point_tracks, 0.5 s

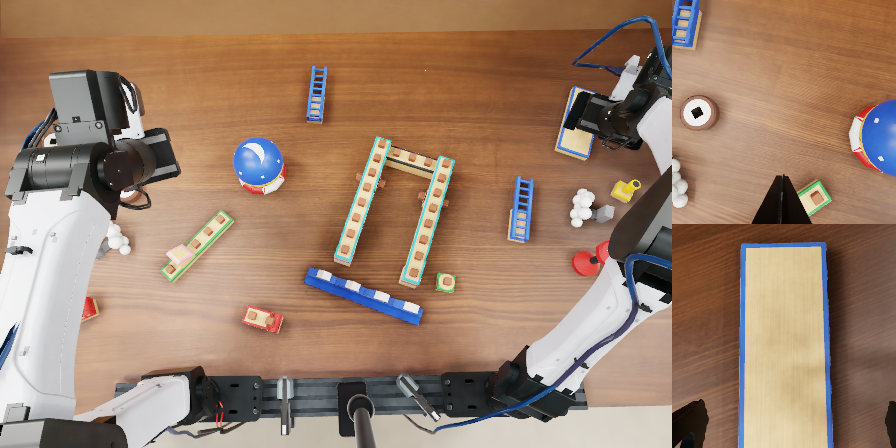R 502 -196 816, 18 -17 97, 93 36 -11, 88. L -276 -101 628, -14 -23 96, 96 -26 8, 0. Camera 780, 0 -30 -95
0: (623.5, 118.7, 0.700)
1: (566.5, 114.2, 0.822)
2: (621.6, 132.5, 0.810)
10: (124.8, 163.8, 0.513)
11: (158.8, 155.0, 0.629)
12: (145.5, 158.3, 0.627)

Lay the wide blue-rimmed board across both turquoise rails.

0: (617.9, 114.5, 0.712)
1: (562.6, 110.0, 0.834)
2: (617.0, 127.5, 0.822)
10: (86.3, 209.3, 0.492)
11: (123.7, 191.3, 0.608)
12: (110.1, 196.1, 0.606)
